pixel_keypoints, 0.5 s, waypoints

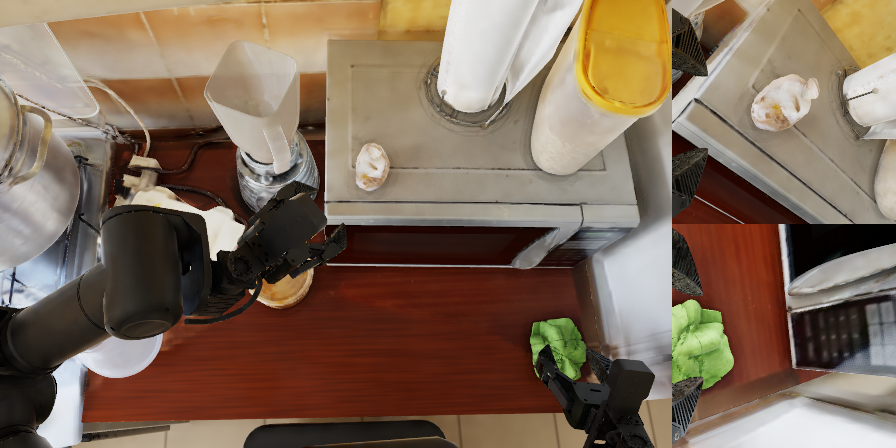R 410 222 982, 5 -45 89, 99 11 0, 68. L -12 -22 830, 49 -37 79, 62 79 -1, 61. Camera 1084, 0 -33 -94

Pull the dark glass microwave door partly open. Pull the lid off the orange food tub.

R753740521706655499739650505 L402604564459567558442514535
